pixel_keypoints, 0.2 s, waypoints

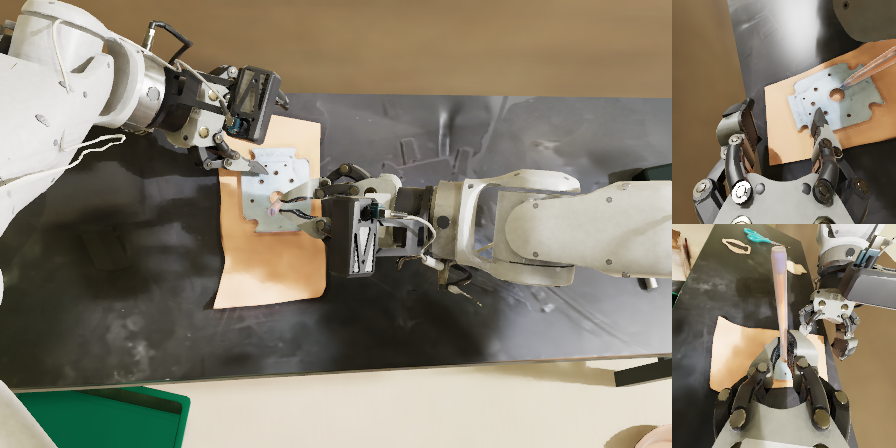R -49 -19 800, -97 -9 21, 7 -99 -10, 8. L -76 -97 878, 74 18 65, -25 97 1, 65. Camera 844, 13 -29 -95

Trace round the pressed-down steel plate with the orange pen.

R603476463485478483486448485 L336319481422423482441304483
